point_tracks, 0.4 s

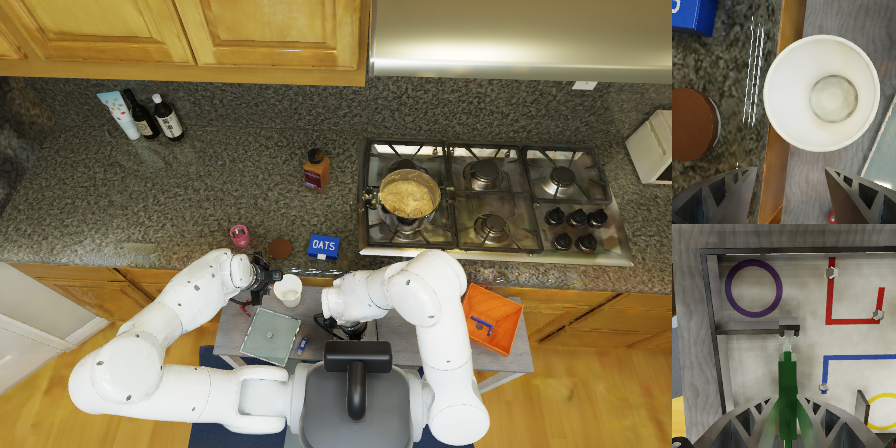R 66 330 1196, 16 49 85, -5 -86 51, 8. L -199 171 1177, 19 21 96, 4 98 -22, 39. Camera 1172, -1 -51 -86
0: (352.7, 320.7, 1.093)
1: (357.8, 336.3, 1.189)
2: (357.1, 327.2, 1.203)
10: (254.8, 277.8, 1.062)
11: (270.2, 290.7, 1.170)
12: (270.2, 270.9, 1.183)

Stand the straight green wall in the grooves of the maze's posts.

0: (351.7, 321.3, 1.100)
1: (356.7, 335.4, 1.197)
2: (356.2, 328.9, 1.207)
10: (254.7, 277.9, 1.062)
11: (270.2, 290.8, 1.170)
12: (270.2, 270.9, 1.183)
